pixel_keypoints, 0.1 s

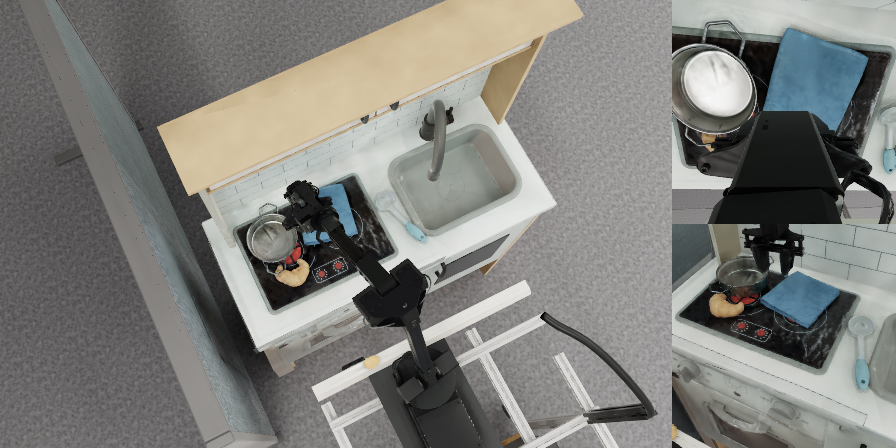R -49 -7 1342, 6 28 96, 86 -51 9, 30. Camera 1351, 0 -29 -96

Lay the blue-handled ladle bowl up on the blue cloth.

R514455510505495508523476509
